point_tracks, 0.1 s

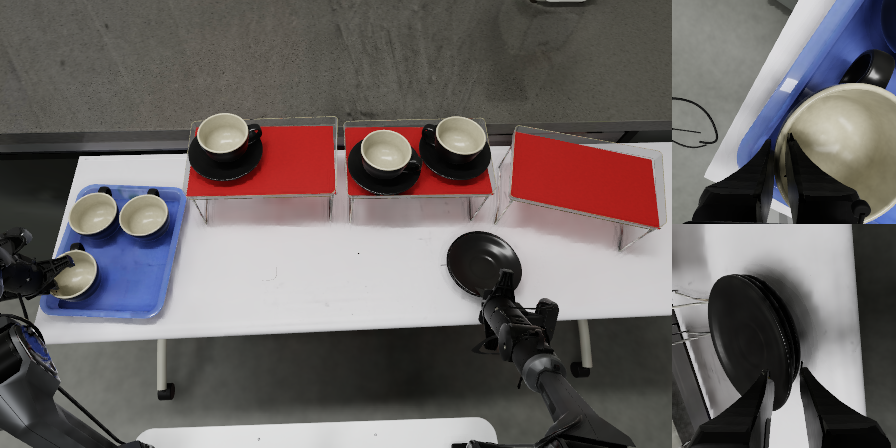R 312 150 917, 8 -18 98, -14 97 19, 21. L -577 126 906, -8 31 95, 85 -47 23, 8. Camera 936, 3 -48 -88
0: (506.6, 320.2, 0.800)
1: (491.4, 288.0, 0.914)
2: (487.3, 306.8, 0.921)
10: (13.7, 274.6, 0.793)
11: (56.4, 283.2, 0.910)
12: (42.4, 290.3, 0.903)

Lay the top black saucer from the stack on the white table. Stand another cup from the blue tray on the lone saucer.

0: (505.0, 317.2, 0.809)
1: (489.5, 287.2, 0.924)
2: (485.6, 306.5, 0.930)
10: (13.7, 274.6, 0.793)
11: (54.4, 284.2, 0.909)
12: (44.5, 289.2, 0.904)
